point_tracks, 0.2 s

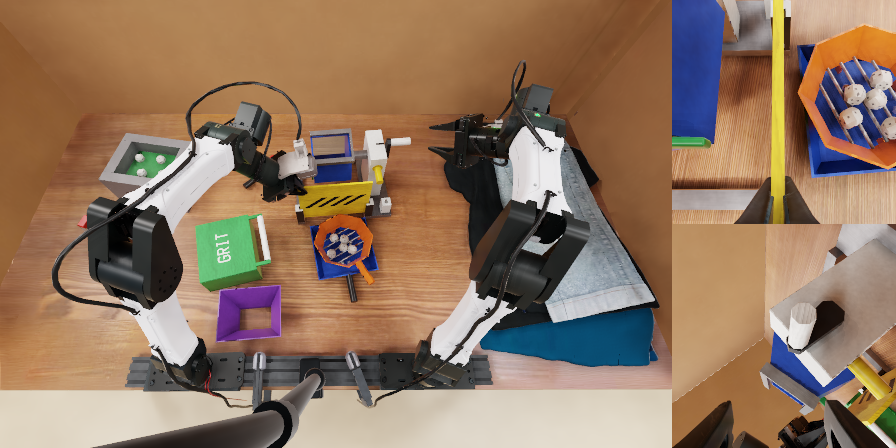R 219 -190 735, -71 -24 67, 8 91 41, 43. L -80 -78 772, 62 30 73, 11 89 -45, 5. Camera 805, 0 -46 -89
0: (490.3, 142.6, 0.655)
1: (435.9, 123.6, 0.722)
2: (434.6, 152.4, 0.748)
10: (261.2, 168.7, 0.685)
11: (301.9, 194.8, 0.767)
12: (301.3, 185.8, 0.778)

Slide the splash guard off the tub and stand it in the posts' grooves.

0: (490.2, 142.6, 0.655)
1: (435.8, 123.4, 0.722)
2: (434.5, 152.6, 0.748)
10: (261.9, 170.2, 0.694)
11: (302.2, 195.1, 0.776)
12: (301.7, 188.0, 0.785)
